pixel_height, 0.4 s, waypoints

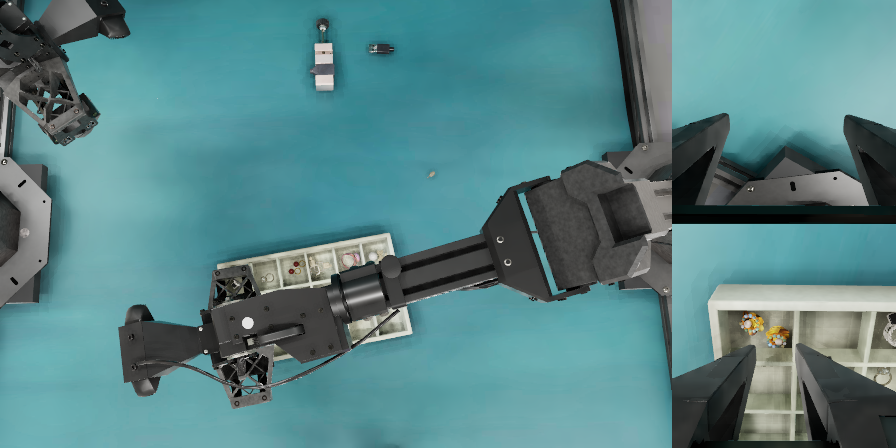R -112 749 7, -10 99 -3, -19 1 98, 20. L -328 685 283, -1 100 -1, 61 0 -80, 63. Camera 794, 0 98 20, 100 0 0

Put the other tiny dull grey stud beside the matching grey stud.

R243337048500500500497 L069107109500500500501
